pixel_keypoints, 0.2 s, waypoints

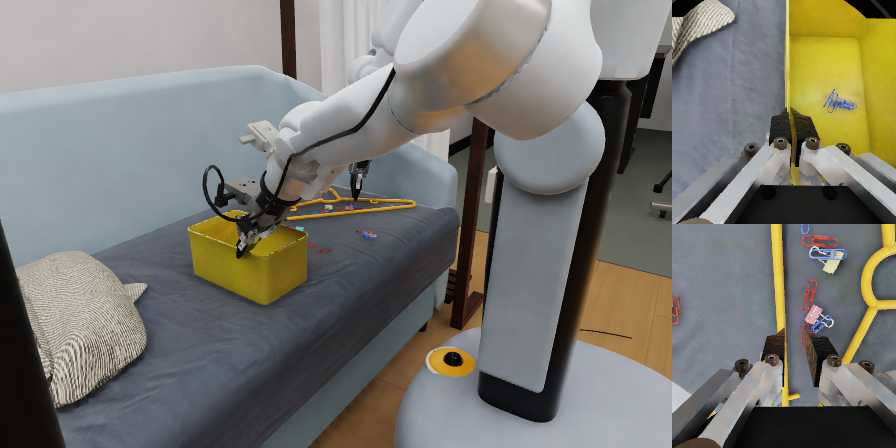R 48 -73 1269, -7 92 39, -21 -39 90, 17. L -168 54 872, -47 60 64, 60 -32 74, 3. Camera 484, 0 -92 -40

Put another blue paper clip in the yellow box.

R510391499507464495503456501 L431482500408543497401548502
